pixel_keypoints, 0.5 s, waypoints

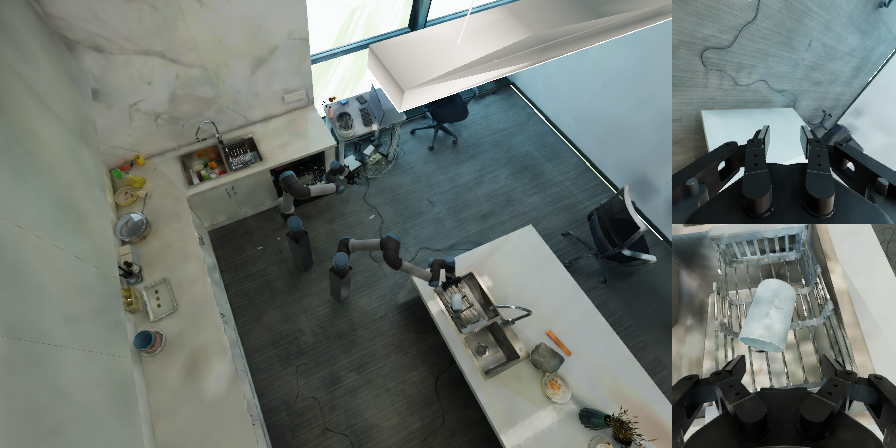R 900 509 2594, 20 83 52, -95 29 -10, 85. L 186 -365 2819, 70 37 61, 56 -82 -15, 35. Camera 2987, 0 -45 -89

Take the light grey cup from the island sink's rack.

R618583512622599510609601513 L512427500
